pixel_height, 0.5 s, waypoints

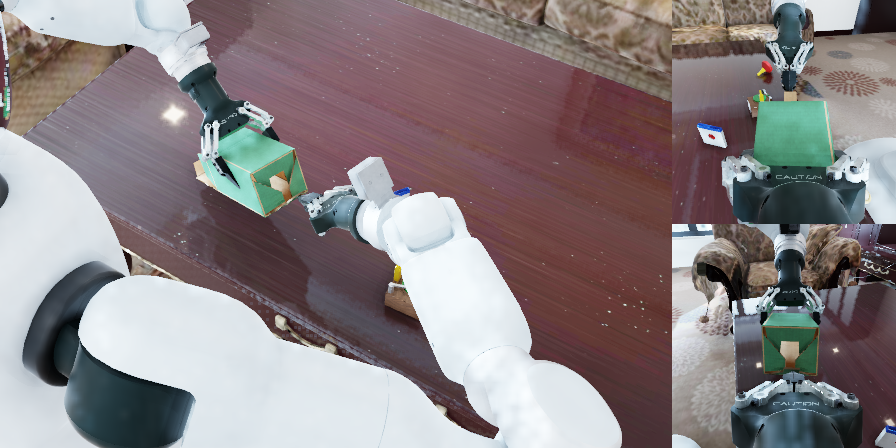R -56 909 780, -55 53 64, 76 0 65, 0. L -124 927 853, 55 55 -63, -75 0 -66, 89. Camera 1064, 0 78 63, 100 0 0

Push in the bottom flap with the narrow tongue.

R283182162500500501500 L261173137500500500459
